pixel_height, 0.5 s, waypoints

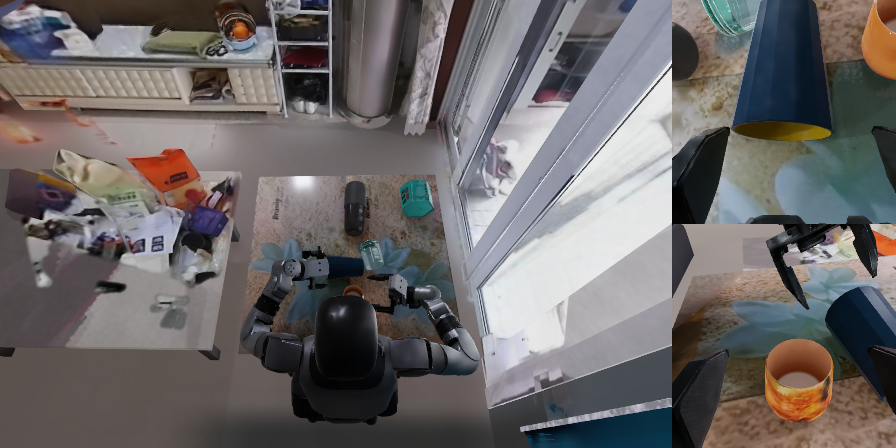R 95 1075 405, -95 24 17, 18 1 98, 81. L -36 1106 486, 63 72 28, 4 33 -94, 81. Camera 1182, 0 86 51, 100 0 0

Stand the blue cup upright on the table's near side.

R369291109499500499501 L325268079503502502500
